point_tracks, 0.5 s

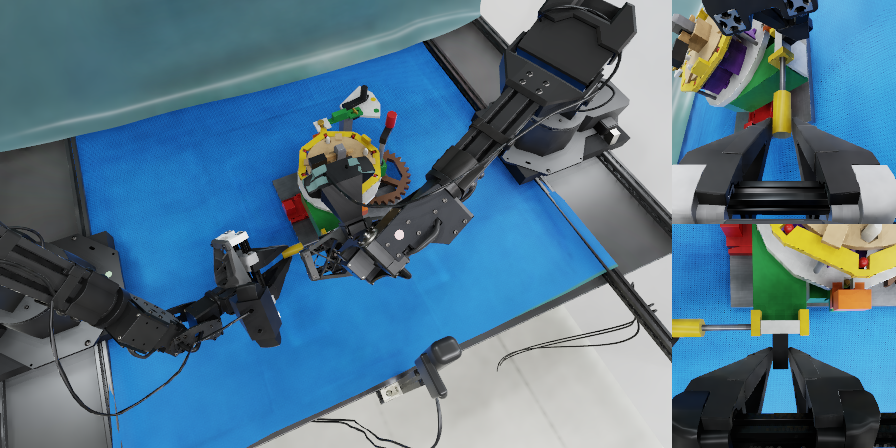R 10 31 616, -20 -1 98, 91 -36 19, 11. L -84 50 614, 63 -44 64, 28 90 34, 13. Camera 646, 2 -46 -89
0: (362.3, 248.5, 0.499)
1: (333.7, 246.8, 0.613)
2: (351.1, 239.7, 0.619)
10: (223.7, 296.1, 0.537)
11: (287.5, 263.3, 0.619)
12: (280.9, 245.6, 0.608)

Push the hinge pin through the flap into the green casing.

0: (362.4, 248.7, 0.499)
1: (336.9, 245.7, 0.614)
2: (348.1, 241.1, 0.618)
10: (226.7, 295.3, 0.536)
11: (288.7, 259.0, 0.617)
12: (284.7, 248.3, 0.610)
